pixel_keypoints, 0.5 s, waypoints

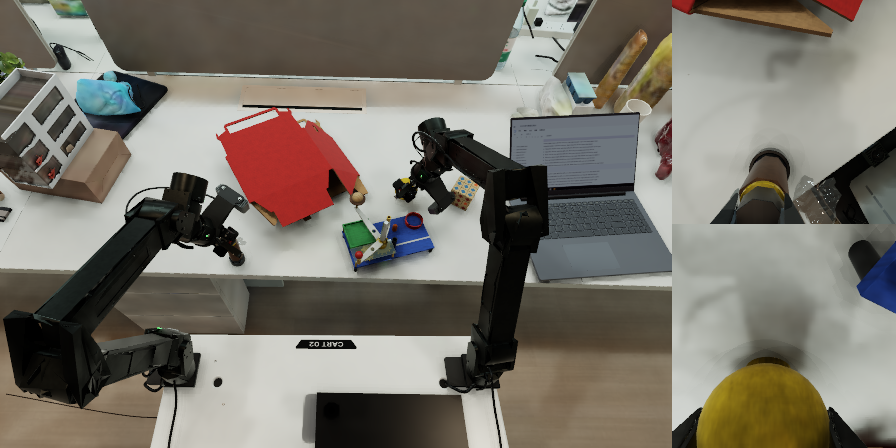R 185 -93 1041, -25 30 92, -72 58 -39, 60. L -235 32 874, 24 17 95, 80 52 -30, 21. Camera 869, 2 -53 -85

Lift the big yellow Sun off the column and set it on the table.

R591417502579433500561456504 L362513508397533509389523505
